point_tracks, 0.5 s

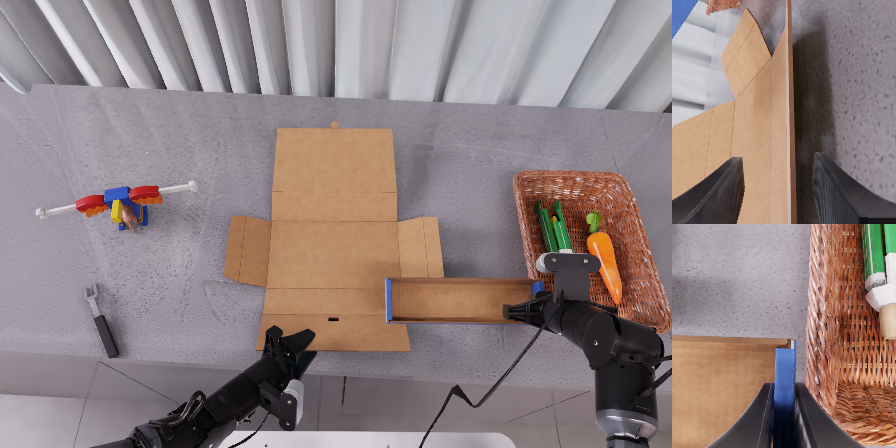R 330 125 759, 0 -5 100, 100 1 0, 8. L -46 205 796, 67 -38 64, 0 86 51, 36. Camera 854, 0 -49 -87
0: (577.7, 319.9, 0.639)
1: (530.7, 301.1, 0.759)
2: (547.9, 301.3, 0.759)
10: (253.9, 387.3, 0.719)
11: (309.7, 356.6, 0.810)
12: (308.7, 332.7, 0.782)

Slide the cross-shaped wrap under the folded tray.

0: (577.8, 319.8, 0.639)
1: (533.3, 301.0, 0.759)
2: (545.6, 301.1, 0.759)
10: (249.2, 394.8, 0.703)
11: (306.6, 362.3, 0.794)
12: (305.2, 337.8, 0.765)
